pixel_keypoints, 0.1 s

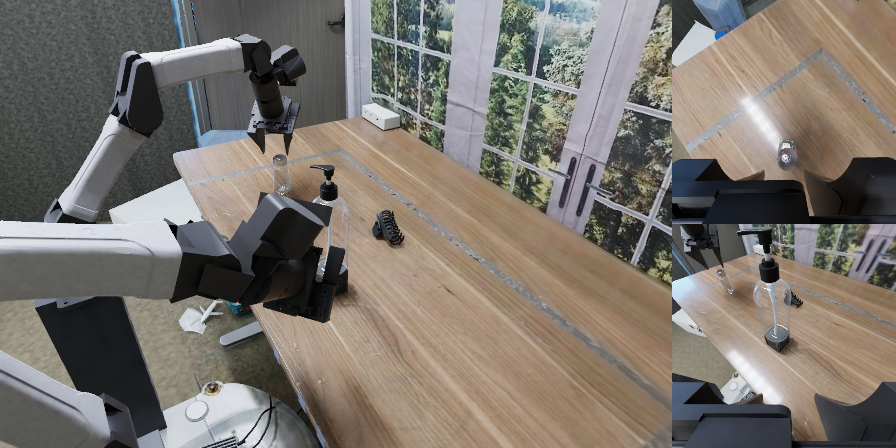R -48 114 678, 29 6 95, 93 21 -30, 74. L -148 -180 1111, 7 50 86, 99 9 -13, 57. Camera 603, 0 -83 -56

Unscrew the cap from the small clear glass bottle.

R433629500440603500497627500 L432349517459401514426397516
